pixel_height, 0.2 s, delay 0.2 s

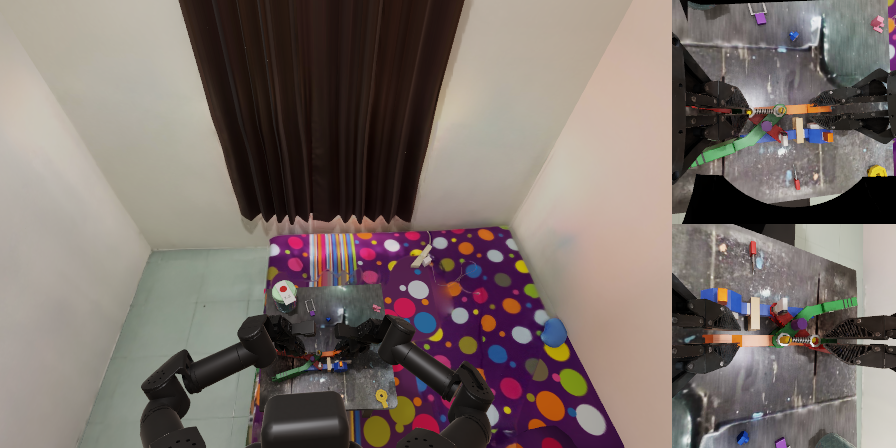R 37 1291 467, -53 85 -5, -8 1 100, 16. L -98 1248 456, 35 94 2, 2 2 -100, 8. Camera 1335, 2 76 65, 100 -2 0

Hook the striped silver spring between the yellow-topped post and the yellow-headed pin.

R342351040501503497484 L299351077499498502492
